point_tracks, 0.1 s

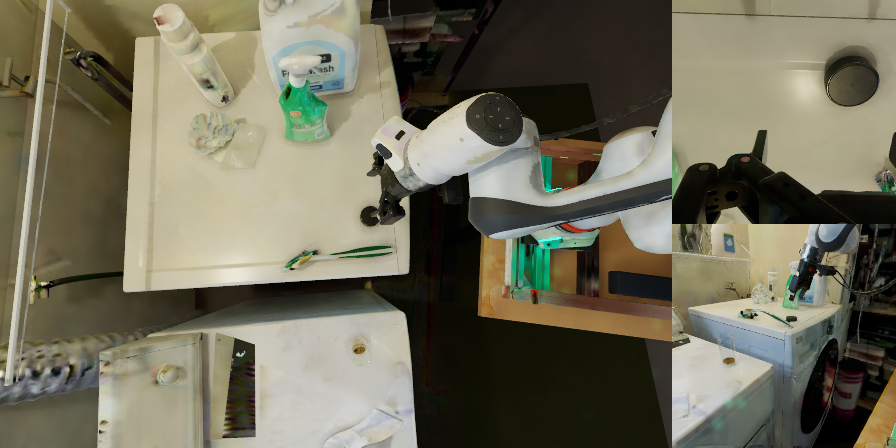R 81 -64 687, -31 19 93, 7 98 -17, 88. Camera 836, 0 -17 -99
0: (399.9, 177.5, 0.575)
1: (370.4, 171.9, 0.696)
2: (374.8, 219.1, 0.678)

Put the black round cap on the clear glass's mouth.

0: (401.5, 201.0, 0.617)
1: (373.9, 191.5, 0.738)
2: (377.7, 236.5, 0.720)
